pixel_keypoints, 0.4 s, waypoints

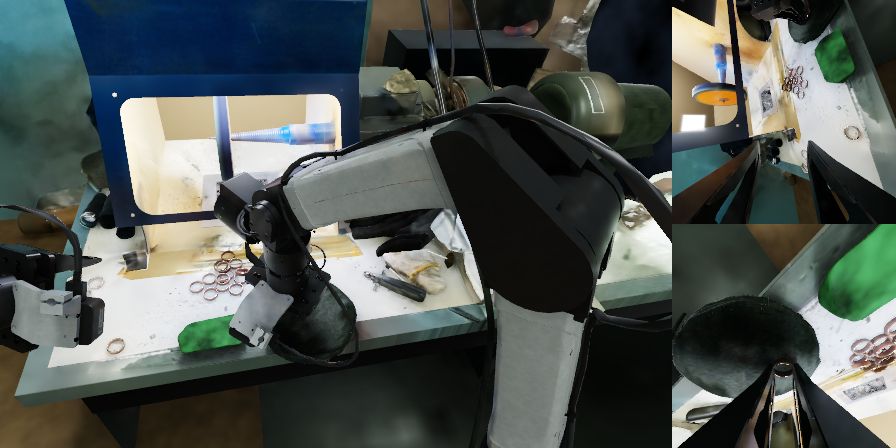R -71 123 617, -7 58 81, -88 -42 22, 22. L -302 69 488, 37 -7 93, -11 99 12, 49. Camera 549, 9 -73 -67

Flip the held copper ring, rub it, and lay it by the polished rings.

R449551461450630457429610453 L226624641341611553338548512
